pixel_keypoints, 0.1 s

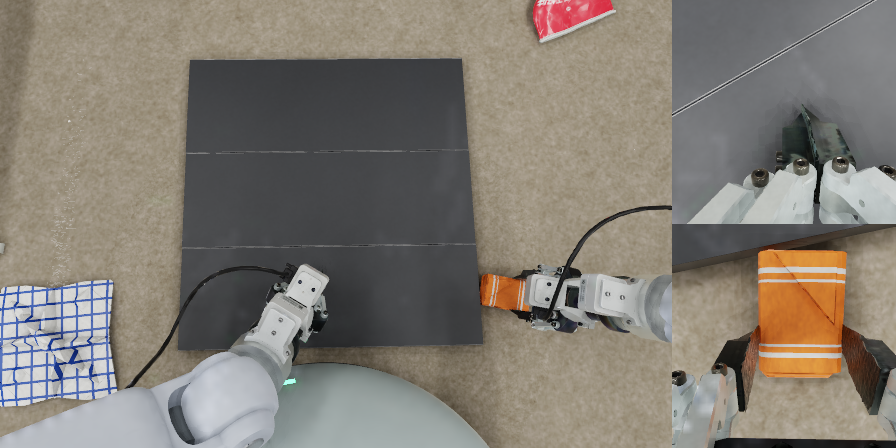R 296 117 705, -31 10 95, 20 -97 16, 51. L -26 83 702, 29 -36 89, 86 50 -8, 0. Camera 732, 2 -17 -99

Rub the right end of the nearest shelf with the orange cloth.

R740653488677654494679626485 L454640508486586508476576508
